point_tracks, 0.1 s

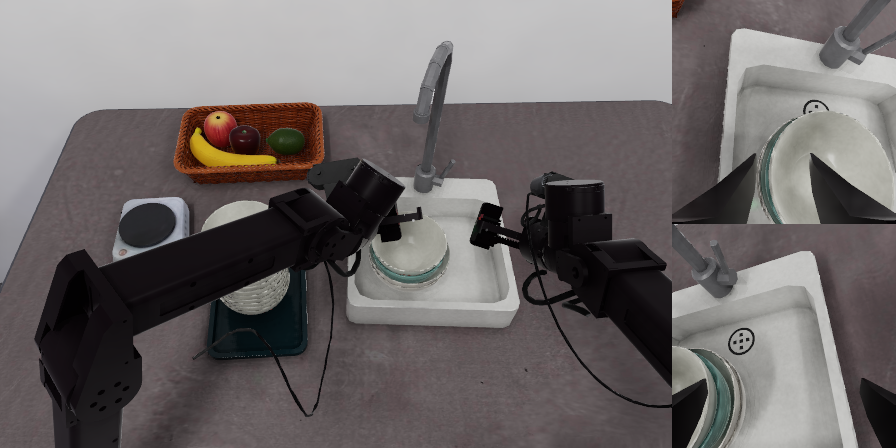R 261 15 782, -11 -14 98, 94 29 15, 91. L 52 -5 796, 25 -10 96, 95 -14 -26, 32. Camera 781, -1 -63 -78
0: (552.0, 249.1, 0.664)
1: (476.8, 223.2, 0.774)
2: (542.9, 244.6, 0.791)
10: (352.8, 229.2, 0.680)
11: (386.5, 218.4, 0.789)
12: (353.6, 223.3, 0.803)

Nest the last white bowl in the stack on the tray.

0: (556.2, 253.0, 0.665)
1: (480.1, 226.9, 0.774)
2: (546.6, 248.2, 0.791)
10: (353.3, 229.4, 0.690)
11: (387.3, 218.7, 0.798)
12: (354.8, 223.5, 0.812)
